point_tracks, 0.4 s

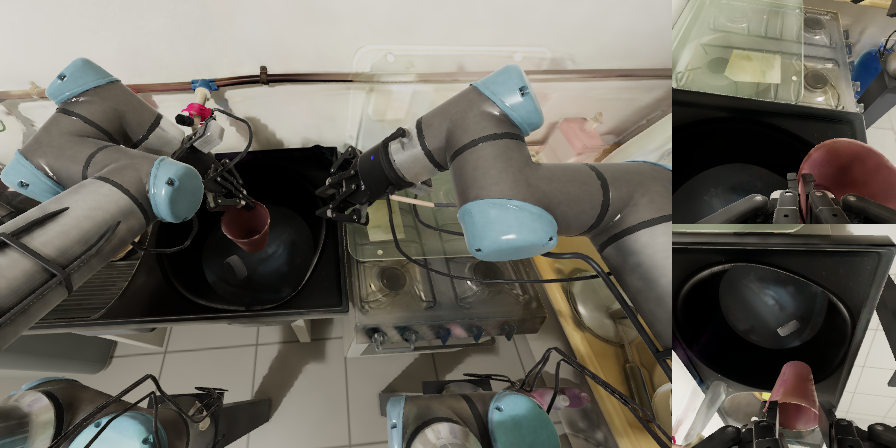R -21 -39 500, -67 29 68, 4 93 -37, 36. L -186 -42 591, 52 48 70, 12 78 -62, 6. Camera 745, 3 -51 -86
0: (375.8, 174.6, 0.419)
1: (323.8, 188.5, 0.511)
2: (324.5, 216.8, 0.490)
10: (199.0, 168.8, 0.507)
11: (247.7, 208.6, 0.583)
12: (248.7, 199.4, 0.600)

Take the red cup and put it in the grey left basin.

0: (350.5, 145.2, 0.451)
1: (302.4, 158.7, 0.540)
2: (301.8, 192.6, 0.511)
10: (106.5, 179.8, 0.511)
11: (171.2, 209.2, 0.598)
12: (170.9, 202.8, 0.610)
